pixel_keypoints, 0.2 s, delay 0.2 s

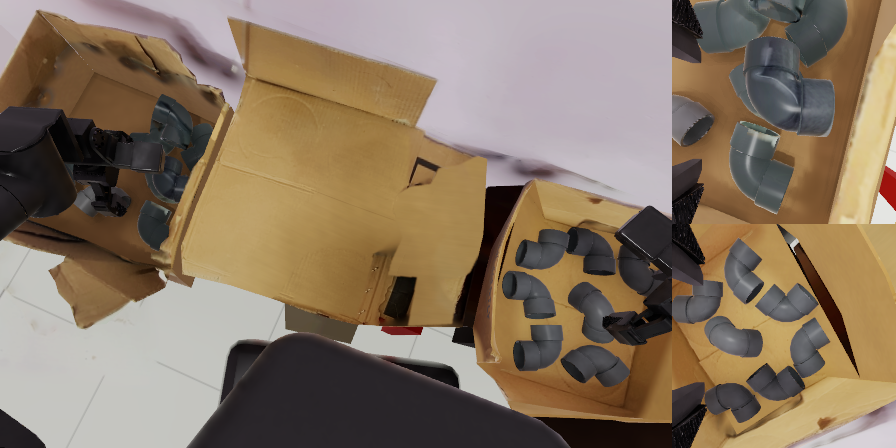R 447 110 678, 10 13 99, 74 -68 2, 82. L -417 -81 903, -5 19 98, -6 98 -20, 82. Camera 864, 0 -24 -97

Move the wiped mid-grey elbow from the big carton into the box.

R843611500767643500817573500 L260421514276484511282408509
